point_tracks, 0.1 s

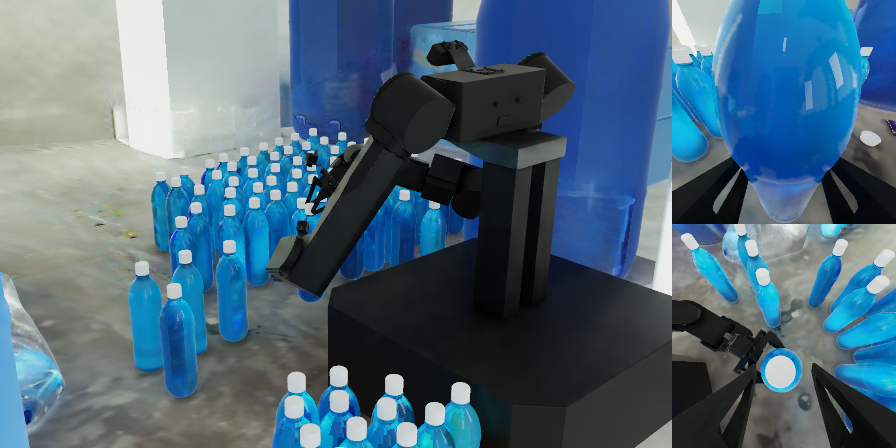R -60 -46 1956, -68 73 7, -26 -33 91, 63. L -66 85 1996, 25 -13 96, 97 9 -24, 69. Camera 954, 0 -94 -34
0: (344.2, 172.0, 1.947)
1: (316.4, 211.2, 1.918)
2: (309.0, 201.4, 1.994)
10: (297.4, 264.2, 1.881)
11: (327.2, 257.8, 1.986)
12: (295.1, 254.6, 2.007)

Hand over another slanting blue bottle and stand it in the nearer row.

0: (354.4, 167.7, 1.949)
1: (325.4, 206.0, 1.921)
2: (318.6, 196.1, 1.998)
10: (296.2, 265.8, 1.867)
11: (317.0, 258.2, 1.978)
12: (299.3, 256.6, 1.988)
